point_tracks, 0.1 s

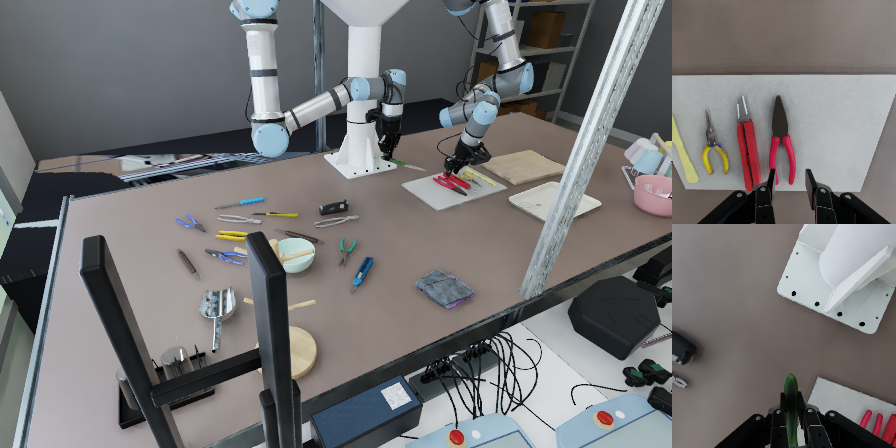R 209 -269 1527, 0 83 56, 64 -44 63, 17. L 478 -212 1571, -16 60 78, -89 26 -38, 40. Camera 789, 0 -83 -56
0: (390.6, 127.9, 1.459)
1: (385.7, 158.4, 1.515)
2: (390.8, 155.4, 1.539)
10: (464.3, 150.6, 1.477)
11: (446.4, 174.1, 1.560)
12: (457.6, 171.1, 1.582)

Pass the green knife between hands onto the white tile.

0: (394.8, 124.7, 1.457)
1: (391.1, 154.9, 1.517)
2: (393.1, 153.1, 1.531)
10: (464.3, 150.5, 1.478)
11: (446.4, 174.0, 1.560)
12: (457.6, 171.0, 1.582)
